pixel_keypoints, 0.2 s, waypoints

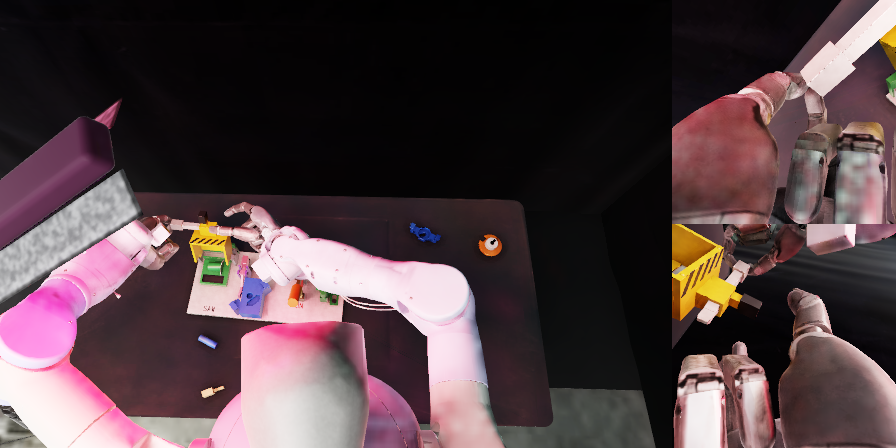R -261 3 1093, -95 10 30, -24 43 -87, 67, tips -60 -50 201, -58 -131 203, -28 -74 101, -8 -76 93, 11 -84 84. L -413 -3 1177, 42 -55 72, -5 78 62, 3, tips -42 89 189, -42 99 188, -28 79 96, -7 80 91, 12 87 82. Camera 1201, 0 -41 -91

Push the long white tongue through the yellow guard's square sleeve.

R435494500397489503378516497t500499500i500501500r500500500 L303542500339506501336491497r500500500
